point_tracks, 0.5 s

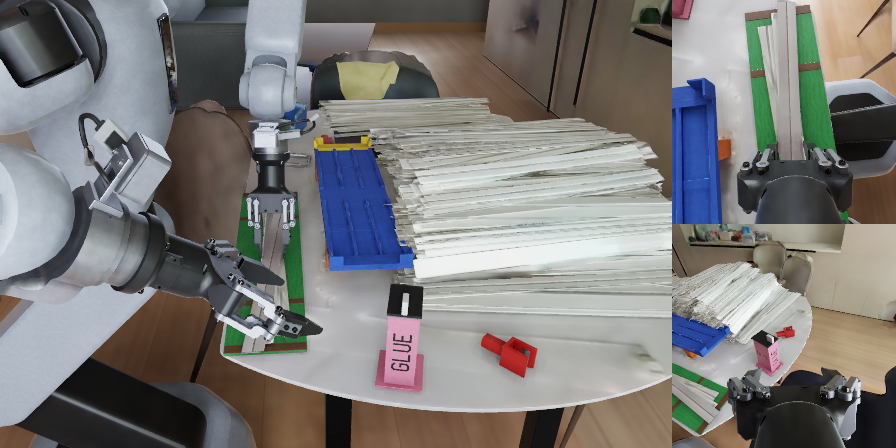R -39 83 611, 70 33 64, 48 44 -76, 90. L -118 54 1105, -1 97 24, -100 -2 2, 39. Camera 604, 1 -88 -48
0: (199.7, 273.2, 0.535)
1: (276.7, 277.7, 0.653)
2: (323.1, 336.2, 0.570)
10: (271.6, 189.5, 1.077)
11: (256.6, 252.8, 1.106)
12: (288.4, 253.3, 1.105)

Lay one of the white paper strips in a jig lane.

10: (271.4, 189.0, 1.077)
11: (260.2, 252.4, 1.105)
12: (284.6, 252.8, 1.105)
